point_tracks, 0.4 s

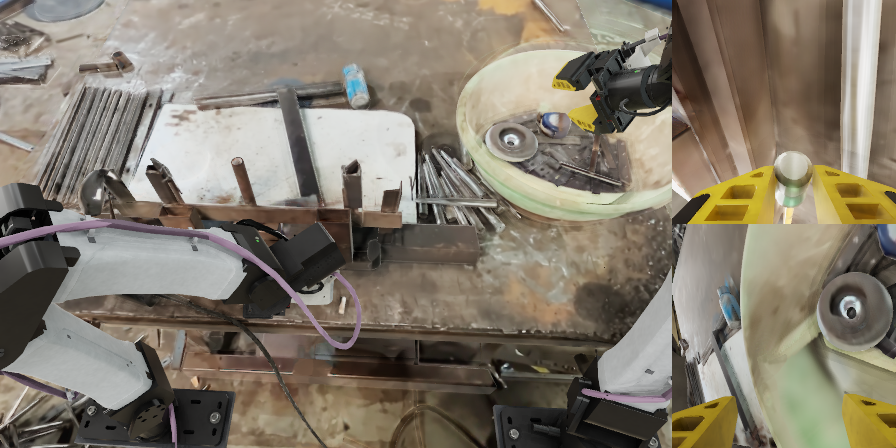R 369 -200 751, -43 -12 90, 62 68 39, 55. L -110 86 757, -15 2 99, -4 100 -3, 19. Camera 712, -3 -58 -82
0: (644.9, 88.1, 0.643)
1: (558.1, 79.2, 0.736)
2: (578.3, 116.5, 0.765)
10: (268.0, 285.4, 0.639)
11: (266.4, 289.8, 0.756)
12: (267.6, 265.1, 0.758)

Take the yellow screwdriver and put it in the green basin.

0: (671.7, 54.2, 0.539)
1: (560.6, 68.4, 0.631)
2: (591.6, 88.4, 0.661)
10: (346.2, 286.9, 0.567)
11: (323.1, 274.2, 0.684)
12: (322.5, 252.3, 0.678)
